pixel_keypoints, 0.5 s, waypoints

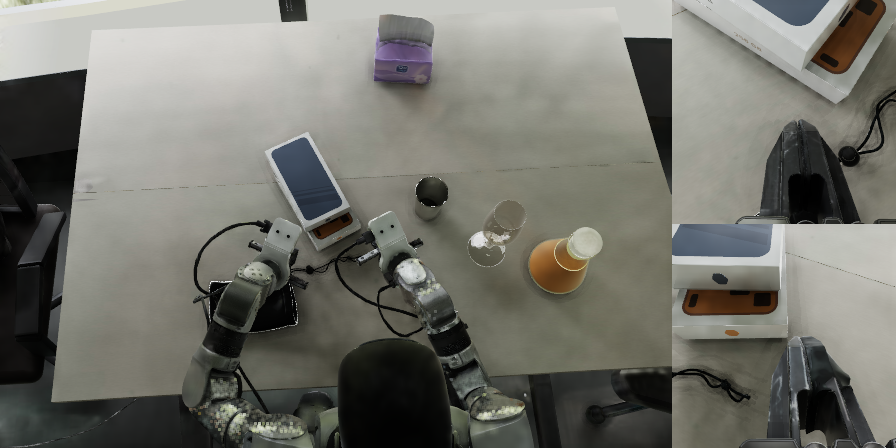R 65 15 1107, -40 -51 76, 87 -46 15, 0. L -75 50 1102, 33 -28 90, 89 41 -20, 0. Camera 1077, -1 -36 -93

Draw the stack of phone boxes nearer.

R567542502526493496535485496 L425565491456524489446518488
